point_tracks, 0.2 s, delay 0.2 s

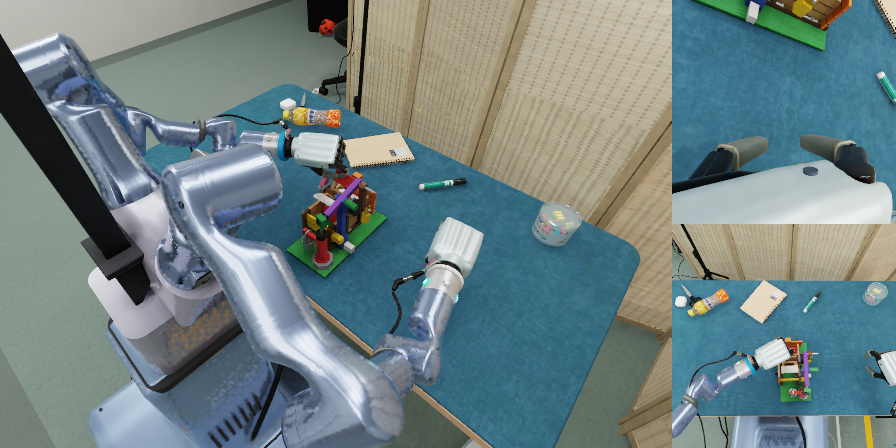R 203 46 795, -16 15 97, 48 -85 21, 27, tips -6 71 133, -4 122 140, -12 86 85, -30 85 81, -49 91 78. L 10 -117 969, 55 54 64, 79 -7 -61, 0, tips -8 84 129, -6 110 137, 5 86 86, 23 87 81, 41 93 79. Camera 780, 0 -68 -73
0: (462.0, 239.8, 0.678)
1: (429.2, 256.4, 0.790)
2: (438.9, 236.5, 0.800)
3: (-0.006, 0.071, 0.133)
4: (-0.004, 0.122, 0.140)
5: (-0.012, 0.086, 0.085)
6: (-0.030, 0.085, 0.081)
7: (-0.049, 0.091, 0.078)
10: (312.0, 145.9, 0.893)
11: (343.2, 177.1, 0.963)
12: (336.9, 178.2, 0.976)
13: (-0.008, 0.084, 0.129)
14: (-0.006, 0.110, 0.137)
15: (0.005, 0.086, 0.086)
16: (0.023, 0.087, 0.081)
17: (0.041, 0.093, 0.079)

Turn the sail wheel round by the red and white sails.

0: (462.1, 239.8, 0.678)
1: (429.0, 257.0, 0.790)
2: (439.2, 236.1, 0.801)
3: (-0.006, 0.072, 0.133)
10: (320.4, 147.1, 0.919)
11: (350.4, 177.4, 0.988)
12: (344.2, 178.5, 1.001)
